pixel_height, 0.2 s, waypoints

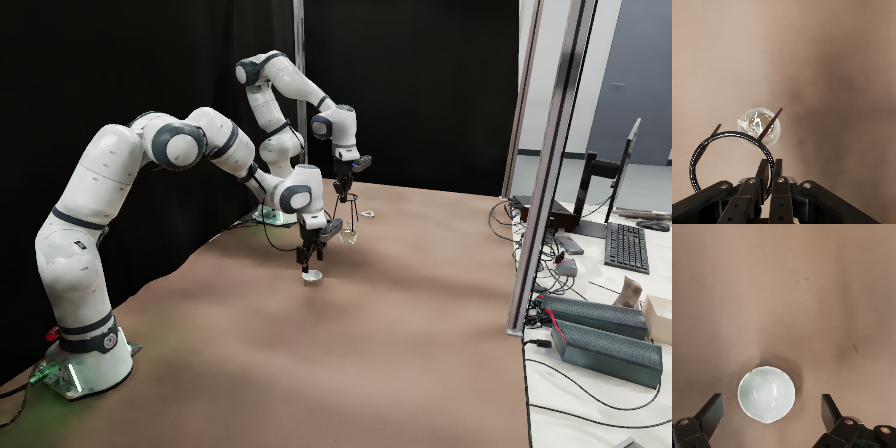R -78 699 1242, 3 100 0, -48 1 -88, 88. L 30 566 1542, 0 100 0, -47 0 -88, 9. Camera 767, 0 40 92, 100 0 0

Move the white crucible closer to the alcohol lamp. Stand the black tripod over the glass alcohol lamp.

R303269089499498503500 L345208168500501500491
